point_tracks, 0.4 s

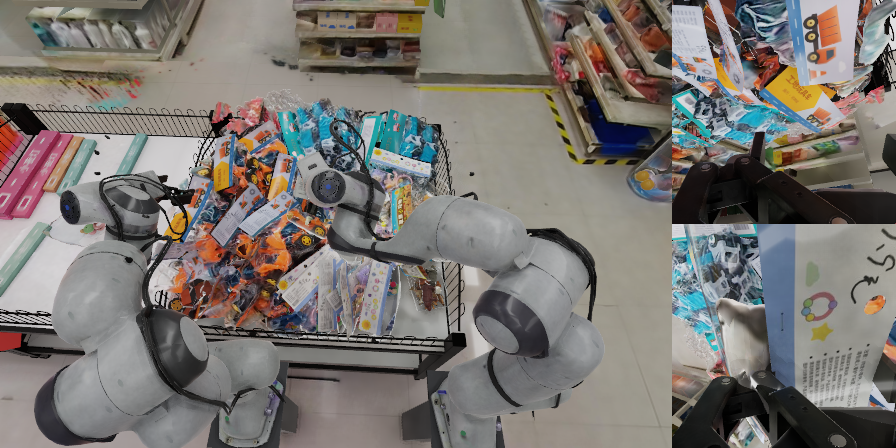R -54 -100 1087, -11 -8 99, -34 94 4, 72. L -446 -110 1057, 26 -22 94, -89 -44 14, 88. Camera 1343, -1 -51 -86
0: (320.5, 189.6, 0.968)
1: (322.9, 175.4, 1.085)
2: (312.5, 204.7, 1.088)
10: (149.5, 191.3, 0.944)
11: (164.6, 177.4, 1.064)
12: (195.9, 193.6, 1.049)

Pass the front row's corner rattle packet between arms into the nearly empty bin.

0: (308.2, 177.5, 0.974)
1: (303.8, 171.4, 1.090)
2: (301.0, 188.7, 1.091)
10: (159.4, 188.1, 0.933)
11: (176.1, 168.1, 1.045)
12: (205.4, 190.9, 1.038)
